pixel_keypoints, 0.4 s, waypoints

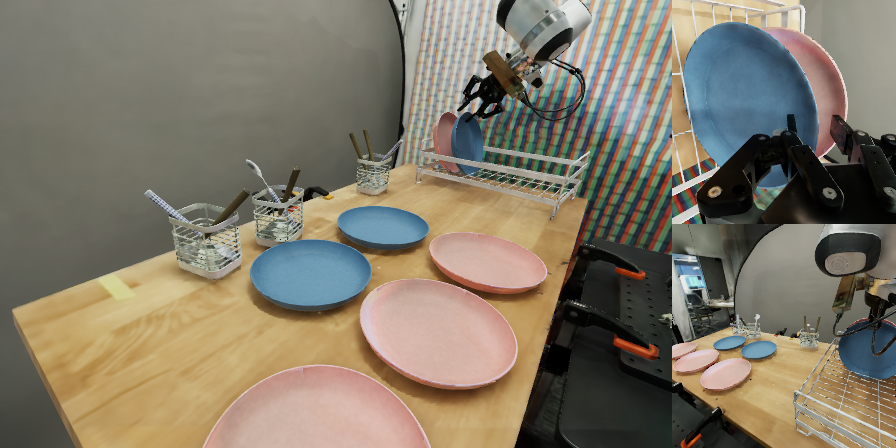R 400 -341 1010, -52 47 71, -51 -84 19, 37. Camera 319, 3 -91 -42

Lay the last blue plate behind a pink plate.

R661291506630340510626332504
